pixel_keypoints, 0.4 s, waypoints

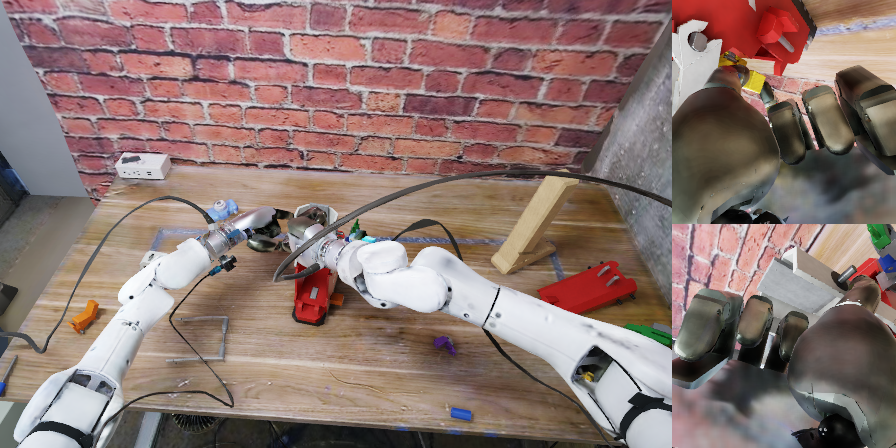R -35 17 910, 17 -25 95, 98 17 -13, 82, tips -11 -116 249, -11 -217 249, 12 -136 156, 36 -137 150, 50 -146 133. L -85 34 996, 79 43 44, 9 -79 61, 14, tips -37 159 225, -37 183 224, -16 150 130, 6 152 125, 21 163 111. Camera 880, 0 -68 -74

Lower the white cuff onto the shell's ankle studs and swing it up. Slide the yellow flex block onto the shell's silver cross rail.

R472533502460503503509517503t500500500i500500500m500500500r500500500 L418488500464512502462533497t500500500i500500500m500500500r500500500
